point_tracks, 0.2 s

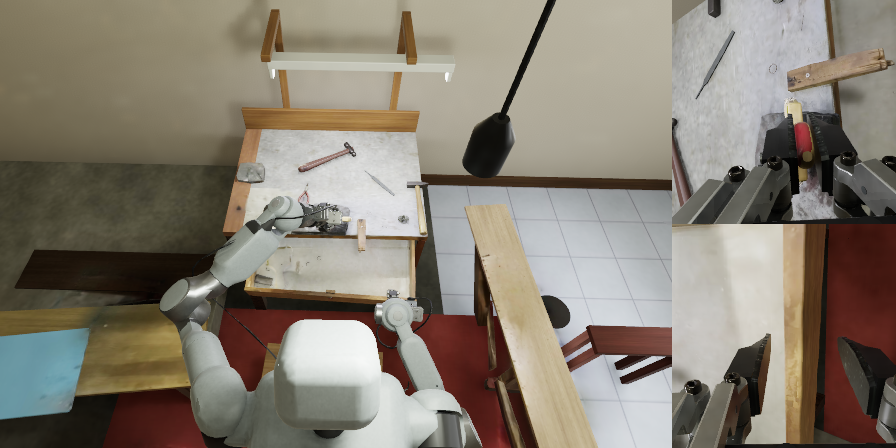R 190 275 1431, 4 8 100, -6 99 -8, 47. L 13 -19 1360, 49 3 87, -1 100 -3, 9. Camera 1259, 0 -57 -82
0: (393.1, 305.5, 1.311)
1: (390.0, 292.0, 1.434)
2: (389.1, 311.1, 1.428)
10: (321.2, 216.9, 1.255)
11: (339.8, 222.8, 1.359)
12: (339.8, 214.2, 1.360)

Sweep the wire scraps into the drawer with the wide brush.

0: (393.1, 305.5, 1.311)
1: (390.0, 291.9, 1.434)
2: (389.1, 311.1, 1.428)
10: (340.9, 207.8, 1.271)
11: (356.9, 211.6, 1.378)
12: (356.6, 205.8, 1.378)
